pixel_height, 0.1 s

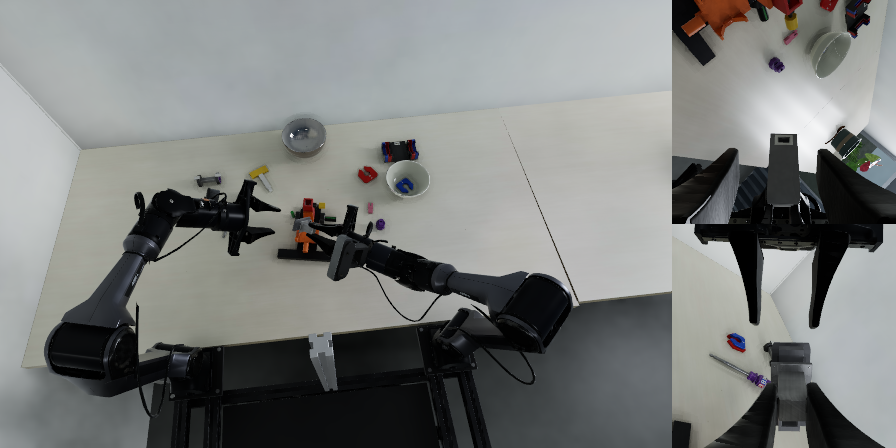R -57 745 383, -87 14 47, 27 -66 70, 16. L -157 739 408, 72 63 28, 29 -65 70, 46. Camera 998, -1 88 47, 100 1 0

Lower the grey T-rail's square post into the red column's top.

R314230256501500501484 L273221276500505494501
